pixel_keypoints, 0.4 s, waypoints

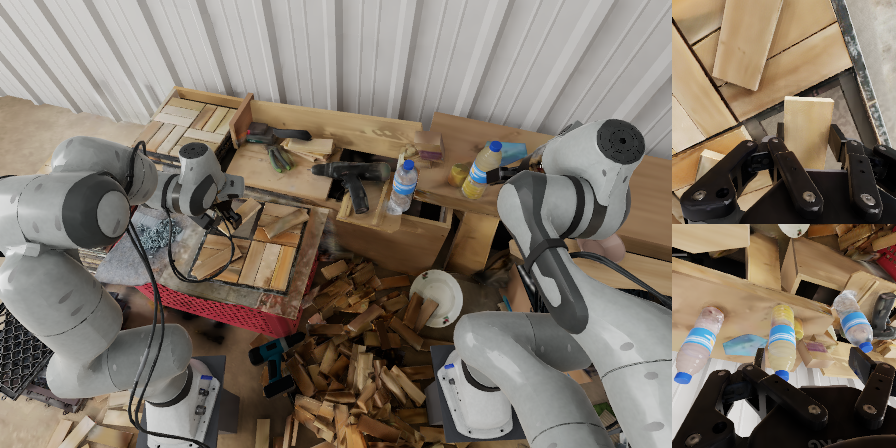R 400 -100 875, 0 5 100, -100 3 0, 87. L -339 -6 1226, 2 52 86, -77 -54 35, 48. Camera 1104, -2 -52 -86

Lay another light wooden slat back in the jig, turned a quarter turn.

R701421500698434500649436500 L390466500396495493403500507
